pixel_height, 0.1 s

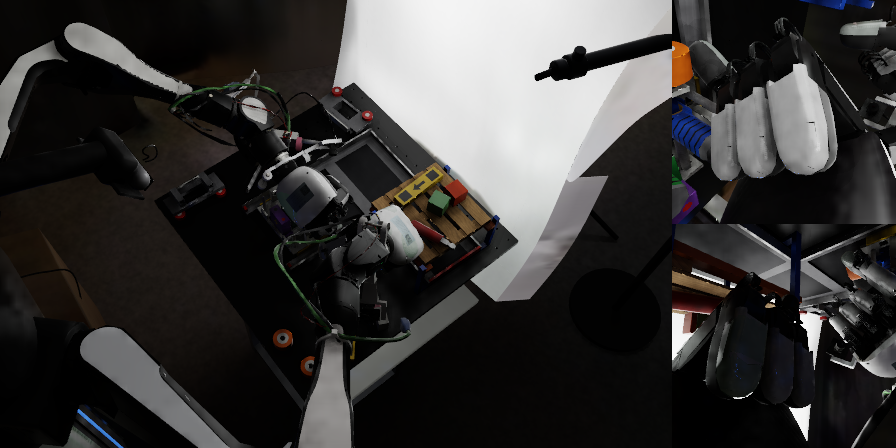R 29 1024 565, -53 58 62, -84 -25 -49, 87, tips 32 127 72, 34 14 80, 23 74 6, 39 72 -7, 54 70 -20. L -13 1113 676, 6 100 -5, 49 -7 -87, 37, tips 35 -105 75, 36 -42 78, 19 -74 13, 34 -73 -1, 48 -73 -14. Camera 1142, 0 86 51, 100 0 0

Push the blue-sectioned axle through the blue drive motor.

R352254111497494485473t502491500i502509500 L333207045500500500507t500501500i500500500
